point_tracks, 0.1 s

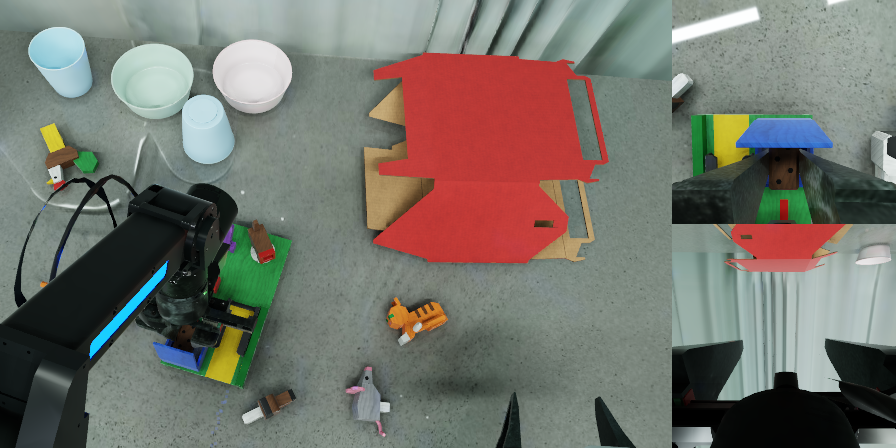R 218 182 618, 1 -84 54, -100 -5 -6, 83. L -189 144 790, -14 60 79, -96 -27 4, 24. Camera 853, 8 -40 -91
0: (581.1, 544.9, 0.554)
1: (608.1, 410.8, 0.621)
2: (505.9, 406.9, 0.615)
10: (180.5, 289.4, 0.695)
11: (169.3, 333.7, 0.791)
12: (202.2, 343.4, 0.789)

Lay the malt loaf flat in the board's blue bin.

0: (581.1, 544.9, 0.554)
1: (608.0, 410.8, 0.622)
2: (505.9, 406.9, 0.615)
10: (181.3, 292.3, 0.704)
11: (174.4, 337.8, 0.799)
12: (197.6, 344.6, 0.798)
